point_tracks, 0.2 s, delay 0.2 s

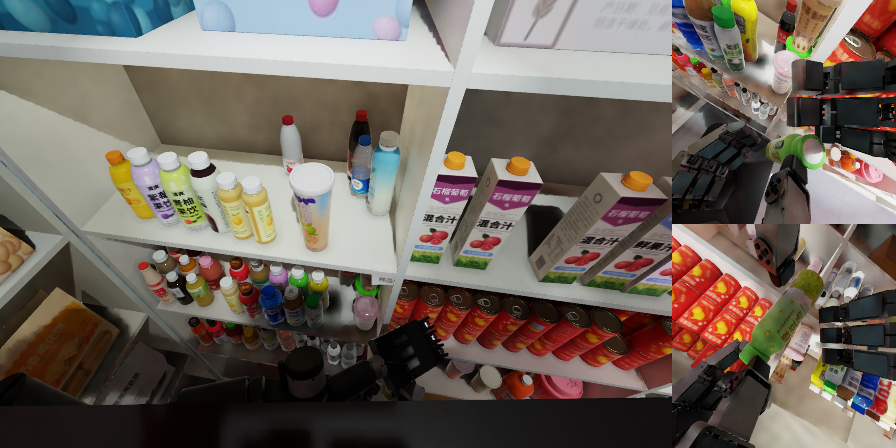R 150 456 763, 49 -58 66, 87 41 -28, 72, tips -112 -55 137, -128 -135 141, -104 -157 137, -80 -175 129. L 164 362 724, -27 57 78, 42 -66 62, 0, tips -112 71 127, -113 117 128, -52 83 92, -31 102 84. Base. Camera 951, 0 -68 -74
0: (374.8, 447.2, 0.685)
1: (377.1, 387.8, 0.777)
2: (409.5, 408.1, 0.750)
3: (-0.112, -0.055, 0.137)
4: (-0.128, -0.135, 0.141)
5: (-0.104, -0.157, 0.137)
6: (-0.080, -0.175, 0.129)
10: (426.4, 359.5, 0.631)
11: (403.0, 365.4, 0.730)
12: (400.7, 373.2, 0.718)
13: (-0.112, 0.071, 0.127)
14: (-0.113, 0.117, 0.128)
15: (-0.052, 0.083, 0.092)
16: (-0.031, 0.102, 0.084)
base: (0.000, 0.000, 0.000)

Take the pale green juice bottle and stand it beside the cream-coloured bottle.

0: (374.3, 448.6, 0.682)
1: (376.8, 389.0, 0.774)
2: (408.9, 409.1, 0.748)
3: (-0.112, -0.056, 0.137)
5: (-0.104, -0.156, 0.137)
15: (-0.052, 0.083, 0.091)
16: (-0.032, 0.102, 0.083)
